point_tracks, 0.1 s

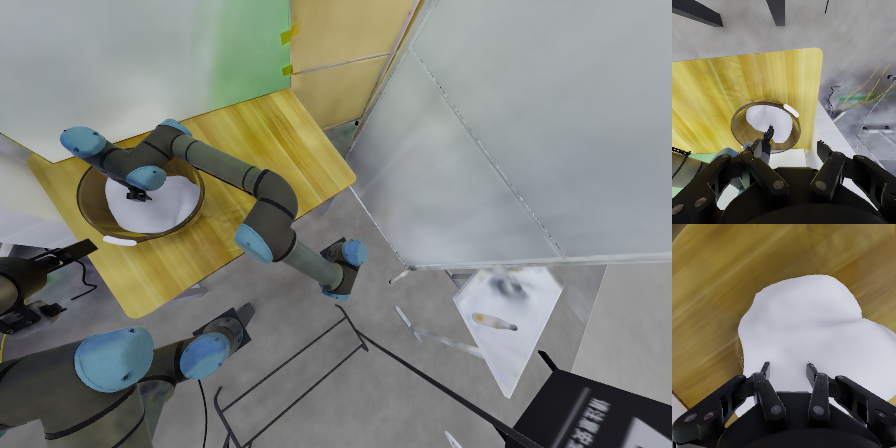R -737 -131 760, -35 25 90, 6 97 -24, 61. L -581 65 410, -49 -18 85, -81 46 -37, 88. Camera 1710, 29 -26 -92
0: (130.4, 176.4, 0.652)
1: (150.7, 181.2, 0.770)
2: (147.2, 200.4, 0.750)
10: (8.2, 279.0, 0.308)
11: (26.5, 268.6, 0.390)
12: (94.2, 242.4, 0.429)

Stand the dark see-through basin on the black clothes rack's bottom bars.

0: (130.5, 176.5, 0.652)
1: (150.8, 181.4, 0.770)
2: (147.3, 200.6, 0.751)
